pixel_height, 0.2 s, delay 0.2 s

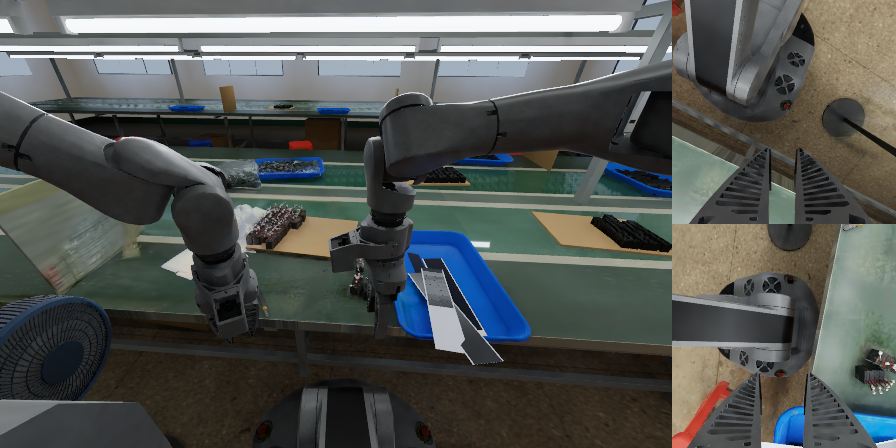R 84 455 384, 0 100 0, -10 0 100, 59. L -197 480 369, -8 99 15, -91 0 -42, 31. Base. Camera 550, 0 51 86, 100 0 0

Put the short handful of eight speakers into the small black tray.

R376319095500500500501 L240333069500500500499 B520498503
